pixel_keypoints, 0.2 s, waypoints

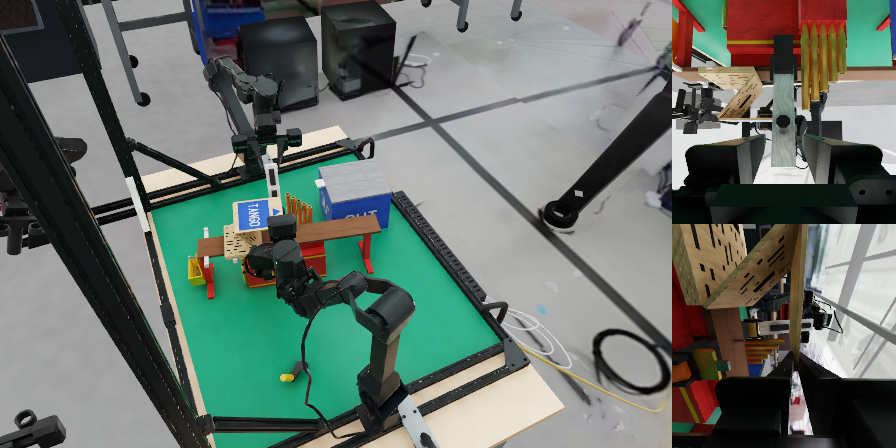R -131 2 1151, -19 -70 69, 0 -70 -71, 4. L -174 -158 1272, 17 92 -36, 98 -13 13, 36. Camera 1052, 0 -70 -71

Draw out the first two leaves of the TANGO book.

R466548495459497493460489498 L430355500447410500423413500
